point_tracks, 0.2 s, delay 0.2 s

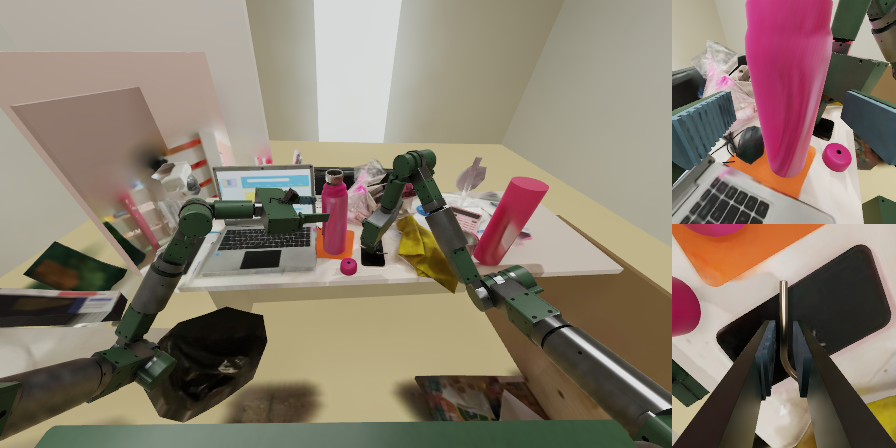R 112 72 713, -15 73 67, 56 -49 67, 14. L -51 -42 626, 87 -5 49, 43 55 -71, 86. Base. Head 0 38. Camera 515, 1 -80 -60
0: (383.0, 218.4, 0.633)
1: (369.3, 250.3, 0.701)
2: (374.4, 244.1, 0.724)
10: (273.2, 209.2, 0.567)
11: (325.0, 218.8, 0.588)
12: (310.4, 199.3, 0.664)
base: (0.000, 0.000, 0.000)
head: (0.000, 0.664)

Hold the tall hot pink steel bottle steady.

0: (383.1, 217.9, 0.632)
1: (368.8, 250.7, 0.697)
2: (375.2, 242.9, 0.726)
10: (273.1, 209.1, 0.566)
11: (324.9, 218.8, 0.588)
12: (310.3, 199.3, 0.663)
head: (0.000, 0.662)
